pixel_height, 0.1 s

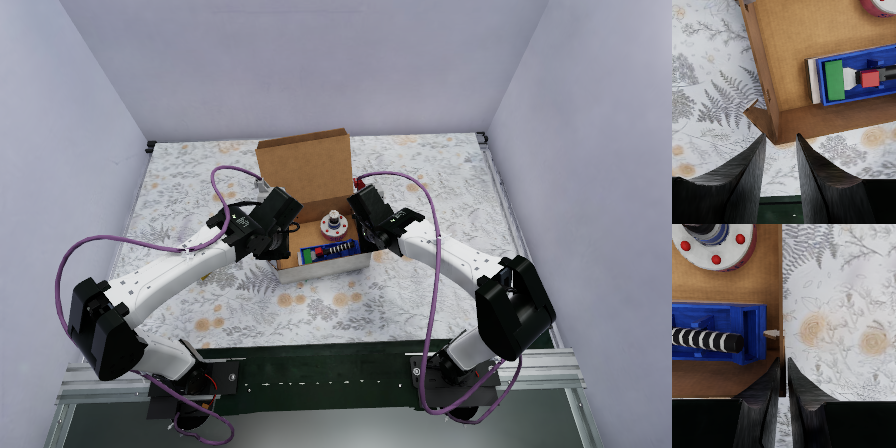R 79 811 447, -12 83 55, 98 0 21, 5. L -144 764 399, 1 85 52, 100 -2 0, 23. Camera 913, 0 85 53, 100 1 0

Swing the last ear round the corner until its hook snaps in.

R369242102500500500495 L269254139505476502501
